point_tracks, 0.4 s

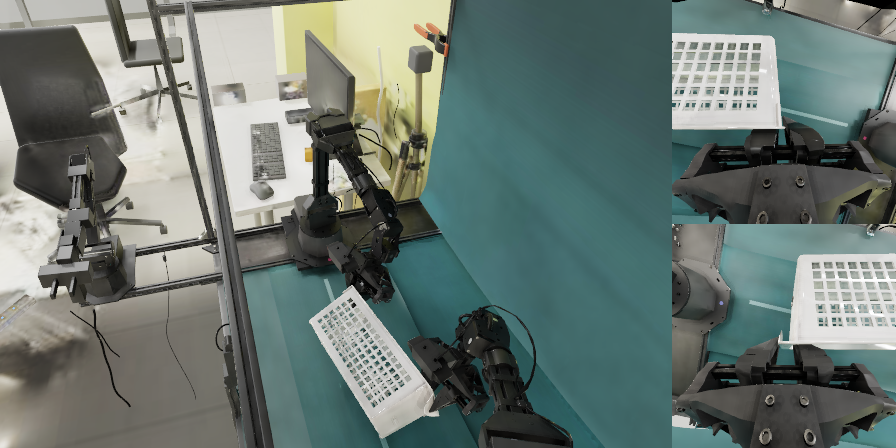R 179 345 926, -39 82 41, -47 -56 68, 18. L 40 186 1120, -37 82 44, -49 -57 66, 4. Camera 1009, 0 -77 -64
0: (460.3, 359.2, 0.877)
1: (435.3, 411.7, 0.913)
2: (423.4, 395.6, 0.939)
10: (374.1, 263.4, 1.068)
11: (350.7, 300.5, 1.129)
12: (356.1, 307.7, 1.112)

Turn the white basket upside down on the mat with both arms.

0: (449.6, 366.3, 0.925)
1: (405.1, 408.6, 0.937)
2: (400.3, 399.8, 0.952)
10: (379.7, 265.8, 1.128)
11: (341.0, 296.2, 1.155)
12: (344.4, 302.1, 1.141)
